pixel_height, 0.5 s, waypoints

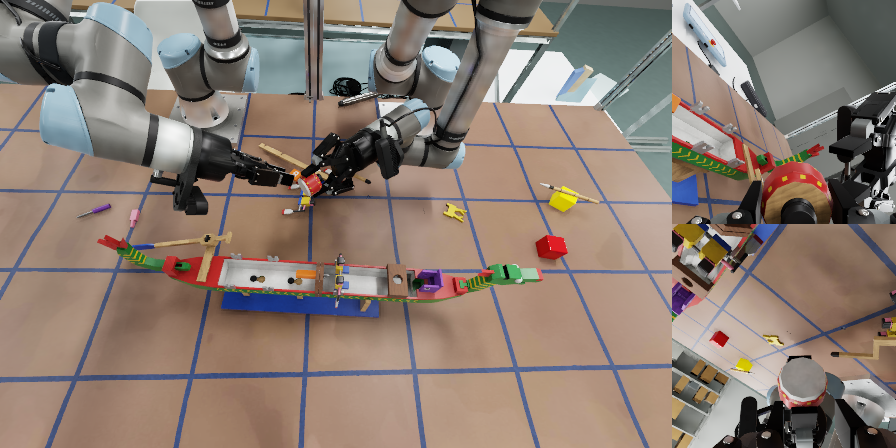R -73 432 352, 79 57 22, -52 44 73, 37. L -24 467 365, -77 9 -63, -34 -89 29, 46. Camera 706, 6 86 50, 100 -6 0

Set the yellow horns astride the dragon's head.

R292179263500499501524 L310184238500500500460
